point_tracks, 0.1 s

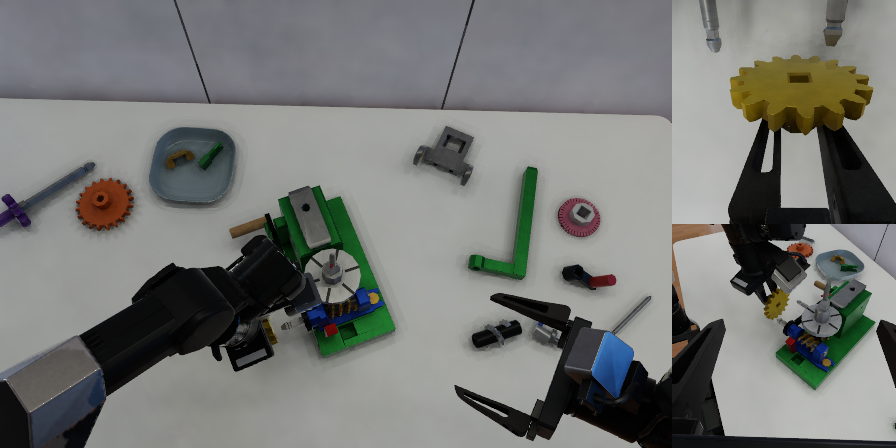R 146 118 590, -87 -32 38, 45 -82 34, 96. L -114 132 816, 6 18 98, 38 90 -19, 24. Camera 894, 0 -38 -93
0: (617.3, 400.4, 0.545)
1: (464.3, 402.8, 0.570)
2: (508.7, 295.0, 0.610)
10: (229.4, 320.9, 0.698)
11: (256.4, 339.0, 0.812)
12: (244.6, 308.2, 0.820)

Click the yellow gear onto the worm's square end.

0: (617.2, 400.3, 0.545)
1: (464.1, 403.2, 0.570)
2: (508.8, 294.5, 0.610)
10: (232.1, 328.7, 0.704)
11: (253.9, 338.2, 0.820)
12: (248.9, 324.1, 0.824)
